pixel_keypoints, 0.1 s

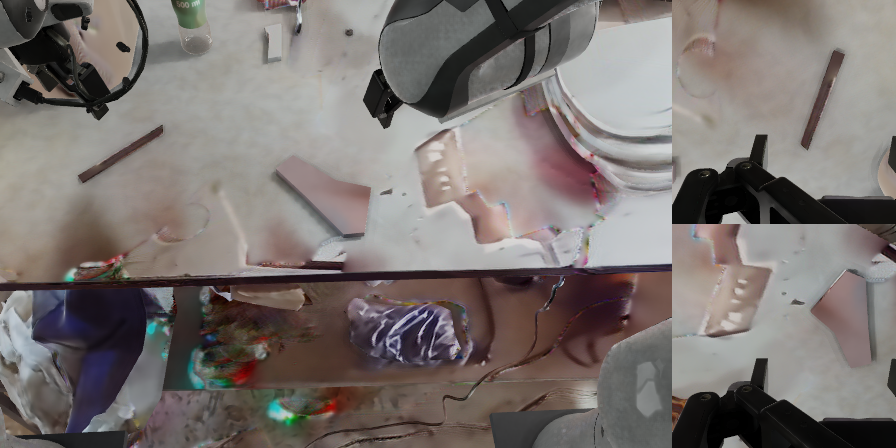R 101 -147 787, -7 37 92, -89 39 -23, 88. L -363 -172 859, 1 44 90, -85 -47 24, 88. Camera 833, 3 -54 -84

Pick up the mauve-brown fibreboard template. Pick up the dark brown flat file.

R566256557586319549516366546 L225236565233296558285349553
